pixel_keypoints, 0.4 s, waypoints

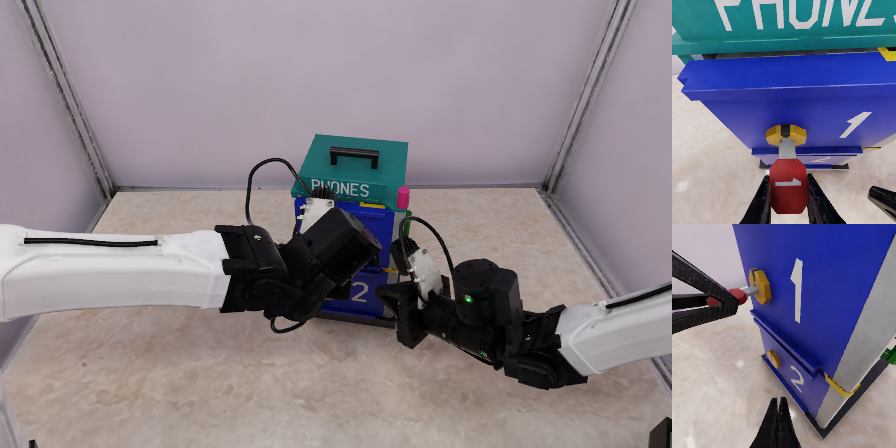R 74 107 671, -68 -20 70, 71 -42 57, 0. L -21 51 650, 10 -14 98, 99 11 -9, 27. Camera 664, 0 -76 -65

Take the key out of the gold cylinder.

L454570507492546499479546501
